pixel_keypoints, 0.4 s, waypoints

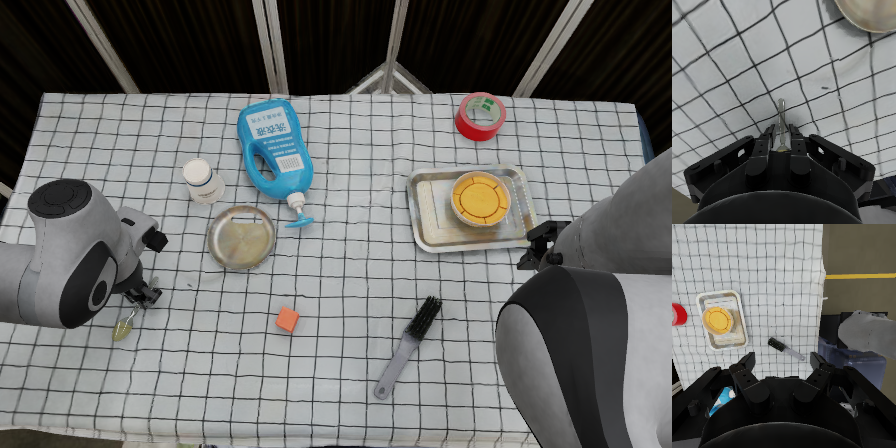R 234 95 523, 1 38 92, -4 92 -38, 85. L -365 137 807, -10 52 85, 90 40 -14, 22. Camera 827, 1 -37 -93

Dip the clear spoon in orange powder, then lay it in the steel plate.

L283571494310618496298607494
